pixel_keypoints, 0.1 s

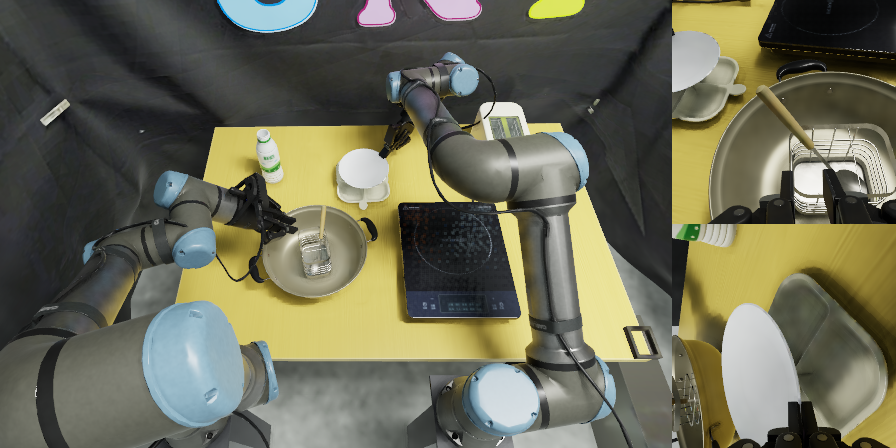R 141 -206 1204, -60 75 28, 48 6 87, 3. L -110 3 996, 71 23 67, 23 83 -52, 23. Camera 999, -2 -53 -85

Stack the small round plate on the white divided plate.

R573348501546397507548398500 L414484500457511502454493498
